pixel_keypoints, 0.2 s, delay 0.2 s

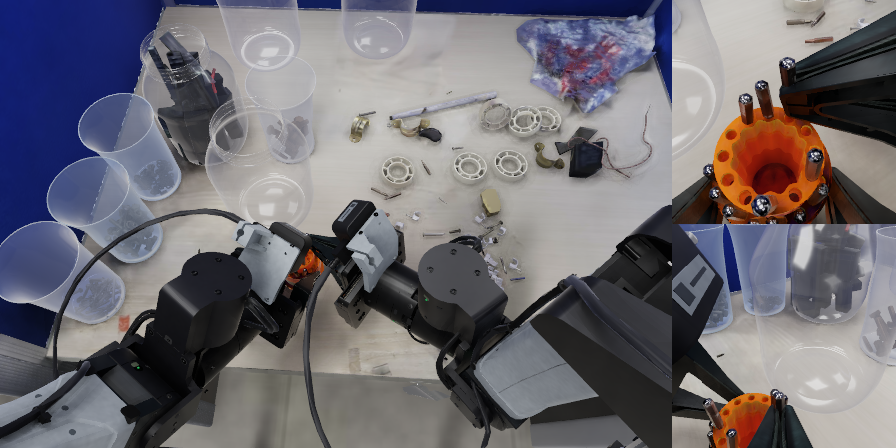R -23 25 522, -79 -42 45, 59 -72 36, 3. L -53 55 556, 45 -37 81, 84 48 -25, 53. Camera 564, -2 -44 -90

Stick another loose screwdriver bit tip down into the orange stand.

R568613513477546514486528511 L396646500479585502438547497
